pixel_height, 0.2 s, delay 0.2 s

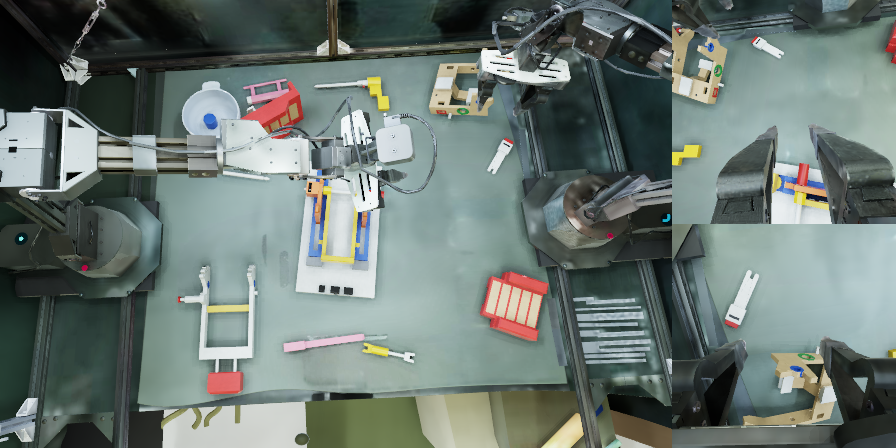R 301 725 419, -10 99 -12, -99 -9 10, 61. L 104 672 280, 74 63 22, 15 16 -98, 25. Camera 861, -1 97 26, 100 1 0

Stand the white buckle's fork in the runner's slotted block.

R519115129489536498501 L403163195499498499501
